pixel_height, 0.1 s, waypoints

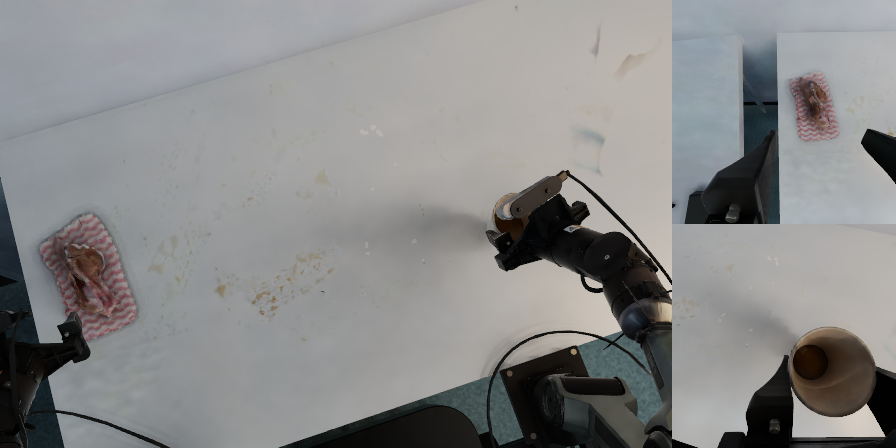R 260 916 233, -30 85 44, 83 0 55, 68. L -398 865 69, -17 80 57, 95 -1 30, 98. Camera 1010, 0 97 25, 100 0 0

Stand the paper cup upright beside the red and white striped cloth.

R514223097500500501497 L035334145500500500501
